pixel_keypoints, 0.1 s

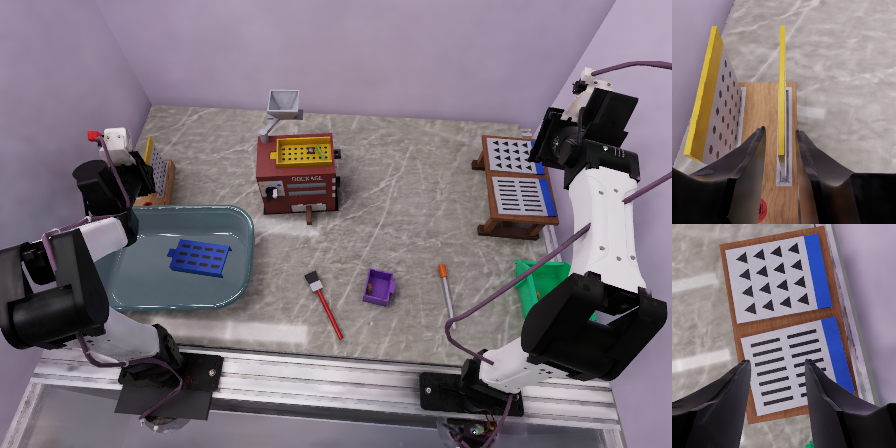R 422 -147 768, 22 -39 89, 96 24 -13, 39. L -448 -129 891, -10 -71 70, 99 -8 6, 20. Camera 849, 1 -50 -87

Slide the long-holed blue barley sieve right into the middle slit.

R736427543695409543726418548 L295470501320418503299421503
